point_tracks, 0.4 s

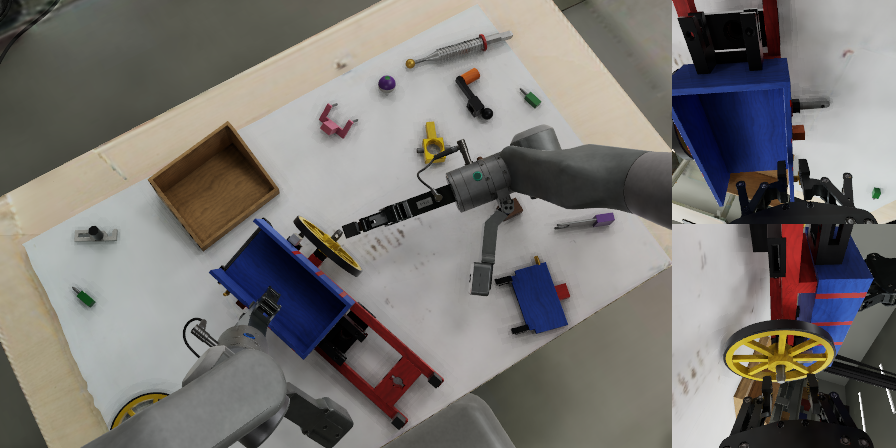R 28 6 1012, -93 34 9, -9 1 -100, 33. L -104 114 936, -4 -15 99, -66 75 9, 12. Camera 1038, 0 -31 -95
0: (441.6, 197.1, 1.001)
1: (358.0, 227.9, 1.038)
2: (355.3, 228.4, 0.985)
10: (244.0, 346.4, 0.817)
11: (243.4, 325.4, 0.937)
12: (259.9, 306.4, 0.934)

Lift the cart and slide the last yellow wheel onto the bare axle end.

0: (441.6, 197.2, 1.001)
1: (357.9, 227.9, 1.038)
2: (355.2, 228.5, 0.986)
10: (233.7, 348.5, 0.798)
11: (227.1, 337.1, 0.919)
12: (258.6, 301.5, 0.915)
